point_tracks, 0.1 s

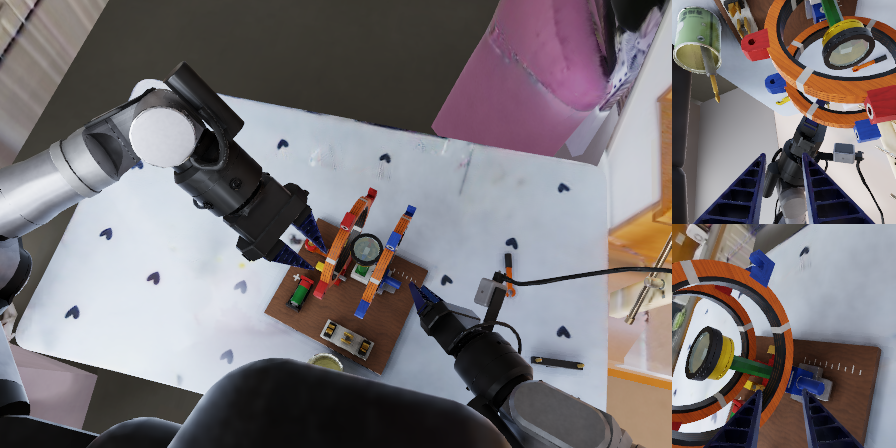R 151 115 785, -38 -57 73, 75 28 60, 32. L -32 49 655, 58 58 58, 61 -78 17, 30. Camera 915, 0 -37 -93
0: (458.2, 338.1, 0.697)
1: (410.3, 284.7, 0.770)
2: (428.5, 290.3, 0.801)
10: (260.5, 209.2, 0.586)
11: (324.8, 243.6, 0.659)
12: (304.3, 269.9, 0.651)

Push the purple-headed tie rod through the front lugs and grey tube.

0: (459.0, 337.2, 0.688)
1: (412.9, 281.8, 0.761)
2: (428.5, 291.5, 0.794)
10: (253.3, 212.7, 0.591)
11: (318.5, 247.3, 0.662)
12: (298.0, 273.2, 0.654)
